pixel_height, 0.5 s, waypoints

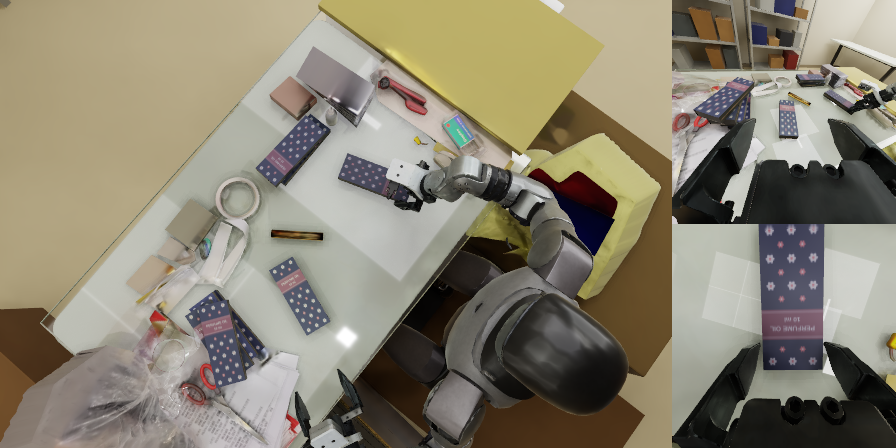R 142 1112 238, -38 91 15, 38 1 93, 71. L -37 938 -162, -40 32 86, 87 -17 46, 81. Camera 1131, -1 99 14, 100 1 0

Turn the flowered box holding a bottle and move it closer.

R402188016500500500488 L333364169497517464500
